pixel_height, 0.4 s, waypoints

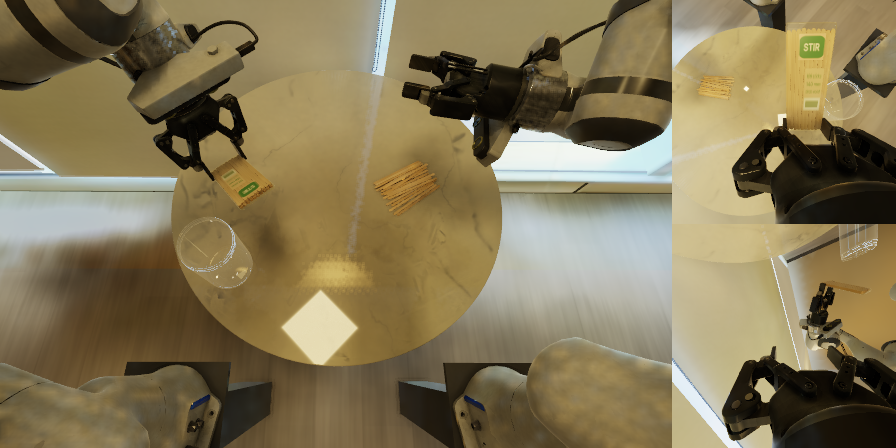R 111 384 419, -97 0 26, -25 -26 -93, 88. L -187 489 321, 30 90 -33, -77 3 -63, 60. Camera 718, 0 92 40, 100 0 0

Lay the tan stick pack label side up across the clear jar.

R405074334501500500499 L198203188542541525486
